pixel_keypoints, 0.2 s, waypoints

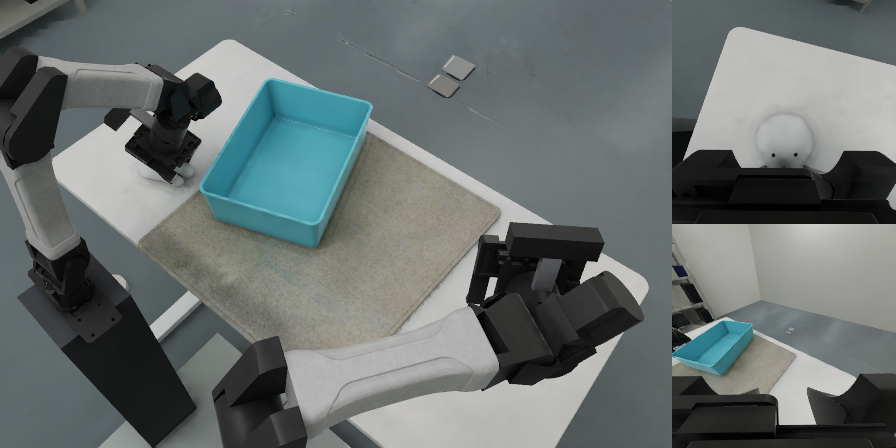R 226 57 783, 6 -59 80, 100 7 -3, 73. L -311 -103 1183, -39 27 88, 47 -77 44, 48. Camera 932, 0 -57 -82

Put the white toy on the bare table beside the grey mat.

R690668500636562500708569500 L353386501345410493338425509
